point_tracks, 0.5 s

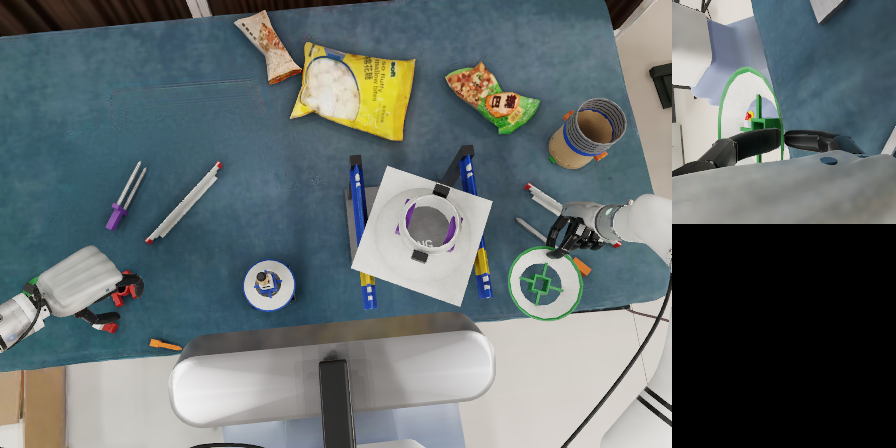R 384 58 1040, -55 68 48, 18 -46 87, 1, tips 3 105 109, -12 110 142, -18 69 92, -34 75 80, -50 77 69. L -341 131 932, 37 51 78, 68 -72 15, 39, tips -1 94 123, 17 129 147, 20 69 88, 37 74 78, 53 78 69. Camera 1119, 0 -23 -97
0: (599.1, 210.2, 0.983)
1: (548.9, 259.2, 1.031)
2: (547.2, 253.3, 1.050)
3: (0.003, 0.105, 0.109)
4: (-0.012, 0.110, 0.142)
5: (-0.018, 0.069, 0.092)
6: (-0.034, 0.075, 0.080)
7: (-0.050, 0.077, 0.069)
10: (72.4, 272.2, 0.839)
11: (139.3, 291.6, 0.936)
12: (112.7, 318.4, 0.928)
13: (-0.001, 0.094, 0.123)
14: (0.017, 0.129, 0.147)
15: (0.020, 0.069, 0.088)
16: (0.037, 0.074, 0.078)
17: (0.053, 0.078, 0.069)

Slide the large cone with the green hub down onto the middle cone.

0: (611.0, 205.2, 0.918)
1: (552.7, 253.9, 0.968)
2: (550.6, 247.2, 0.985)
4: (-0.012, 0.111, 0.142)
10: (87.8, 256.1, 0.821)
11: (161.5, 282.0, 0.905)
12: (130.6, 310.9, 0.900)
13: (-0.001, 0.095, 0.122)
